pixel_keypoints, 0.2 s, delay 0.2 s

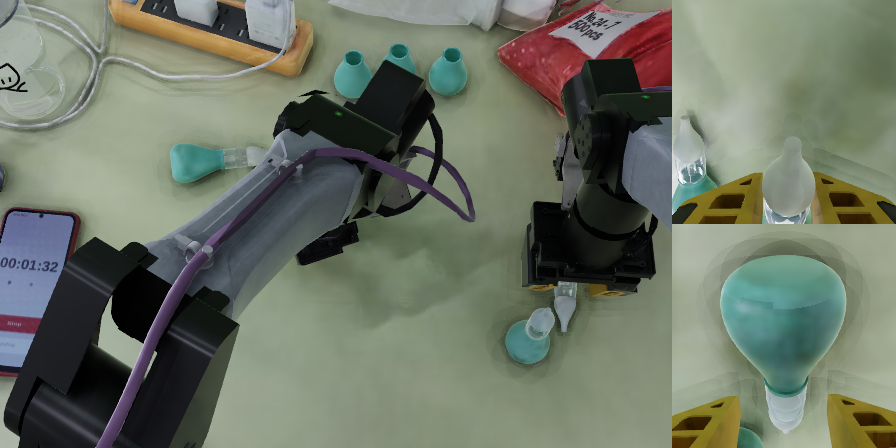R 220 54 819, -1 49 87, 100 9 -3, 41. L -42 -11 846, -29 11 95, 30 95 -2, 19. Camera 801, 0 -39 -92

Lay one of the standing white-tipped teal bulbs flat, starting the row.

R759492530697589522755597522 L479458507444515502434466503
